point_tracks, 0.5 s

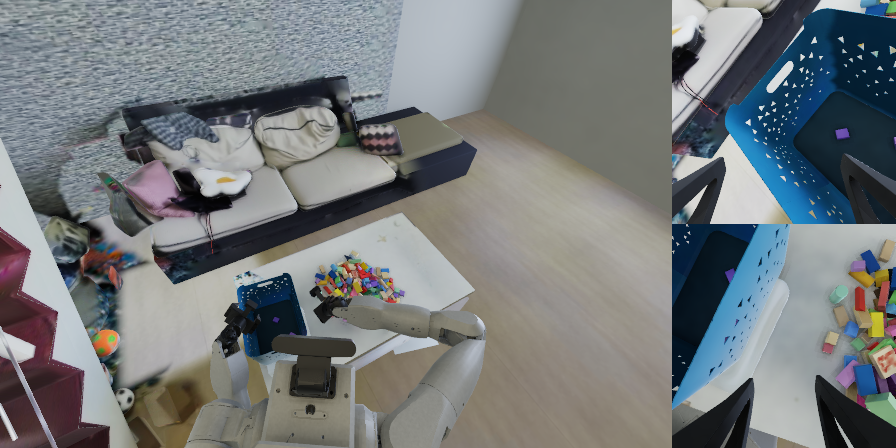R -65 377 1227, -38 32 87, 70 -51 50, 48. L -369 363 1172, 6 -20 98, 82 57 6, 89. Camera 1429, 2 -66 -75
0: (331.3, 308.4, 1.123)
1: (315.5, 315.3, 1.210)
2: (326.9, 305.0, 1.244)
10: (236.0, 326.9, 1.055)
11: (258.8, 317.9, 1.176)
12: (236.9, 303.6, 1.169)

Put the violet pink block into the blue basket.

0: (348.3, 305.6, 1.157)
1: (333.4, 314.0, 1.245)
2: (345.0, 304.4, 1.278)
10: (236.0, 326.9, 1.055)
11: (258.7, 317.9, 1.175)
12: (236.9, 303.7, 1.168)
